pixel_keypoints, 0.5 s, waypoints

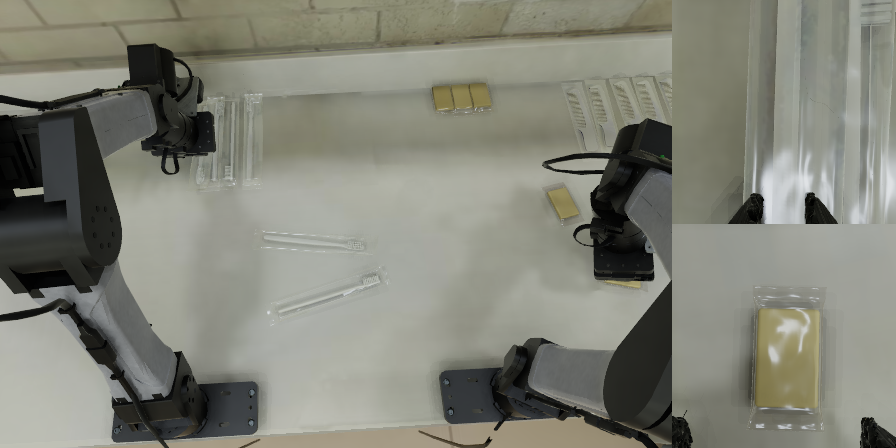R 422 48 660, 51 40 76, -18 92 -36, 62. L -245 -146 806, 3 -1 100, 100 -7 -4, 16. Camera 702, -2 -39 -92

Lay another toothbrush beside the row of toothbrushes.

R781507503784521499785594501 L339359505368375505357377504
